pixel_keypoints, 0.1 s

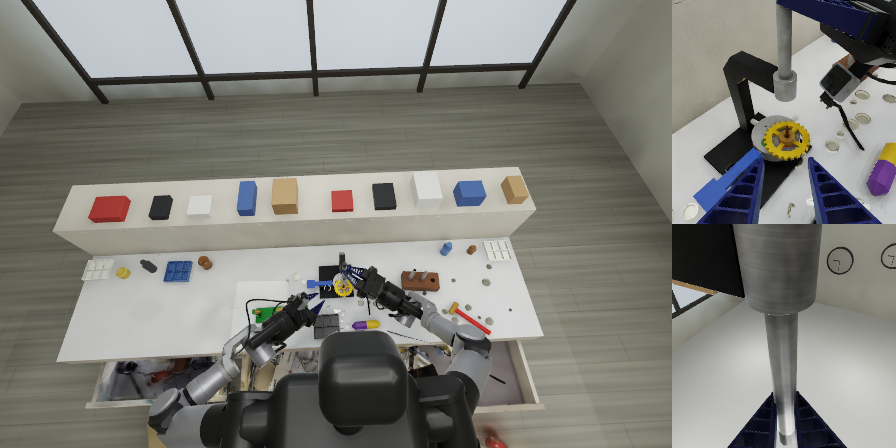R 30 160 1122, -86 -50 -4, -44 79 -44, 14. L -58 267 1144, 67 -38 64, 69 63 -35, 34. Camera 1317, 0 -49 -87

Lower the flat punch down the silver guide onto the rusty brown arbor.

R537594513509566511507573516 L459638500
